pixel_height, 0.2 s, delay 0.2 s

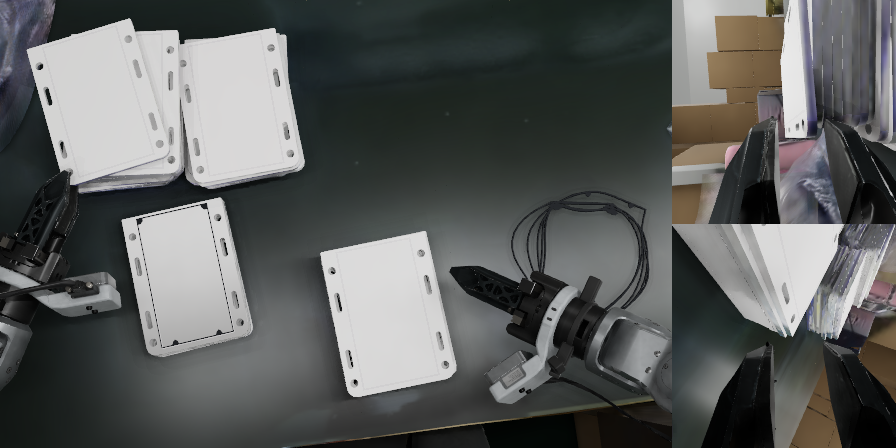R 124 791 76, -77 47 44, -49 -87 8, 26. L -254 772 158, 36 11 93, -3 99 -10, 25. Camera 869, 0 99 16, 100 0 0

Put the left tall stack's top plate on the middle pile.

R467276077500500500501 L067186097500500500475
